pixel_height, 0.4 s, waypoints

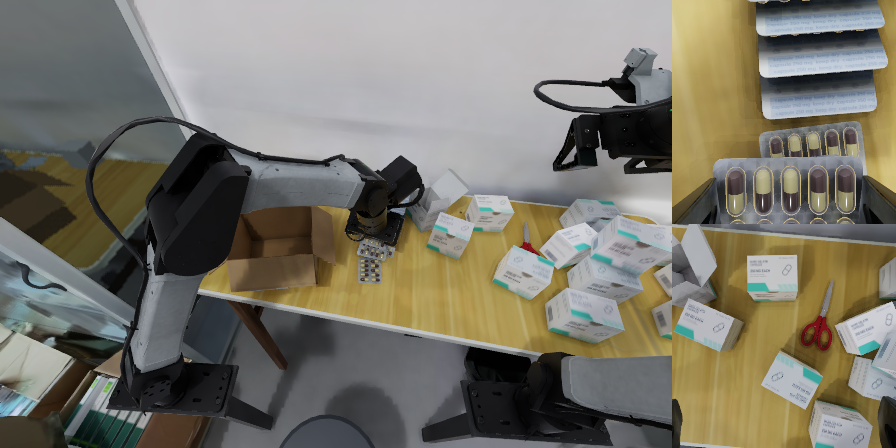R 377 262 327, 4 89 45, 100 1 -10, 98. L 80 517 405, 15 92 37, 92 0 -39, 69. Camera 570, -2 76 64, 100 3 0

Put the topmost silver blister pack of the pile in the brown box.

R597164308 L349209150500549500489
